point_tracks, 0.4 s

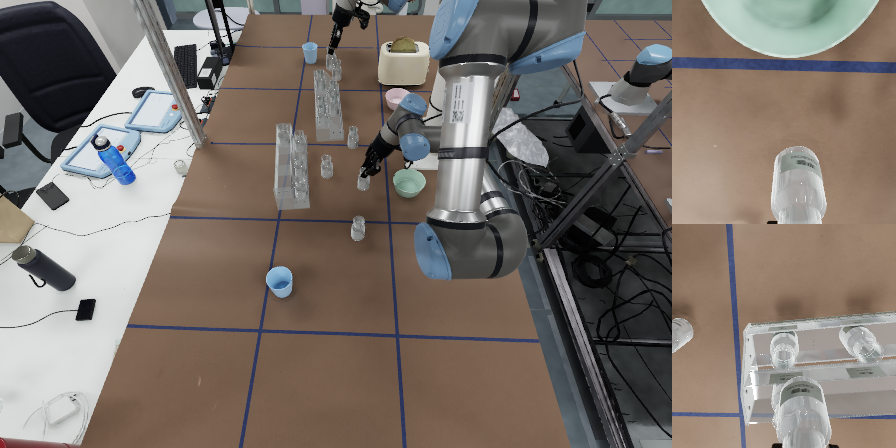R -19 -721 1420, -33 53 78, -4 82 -58, 36. L 101 -188 1229, -41 51 75, -4 82 -58, 37. Camera 1000, -1 -58 -82
0: (341.2, 20.2, 1.326)
1: (331.6, 45.6, 1.436)
2: (331.0, 52.7, 1.404)
10: (381.5, 148.3, 1.138)
11: (364.5, 177.0, 1.212)
12: (364.3, 165.5, 1.245)

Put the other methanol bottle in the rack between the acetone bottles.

0: (341.1, 20.3, 1.326)
1: (331.3, 48.0, 1.426)
2: (331.1, 50.6, 1.414)
10: (384.6, 124.7, 1.059)
11: (366.1, 153.1, 1.143)
12: (366.0, 148.9, 1.155)
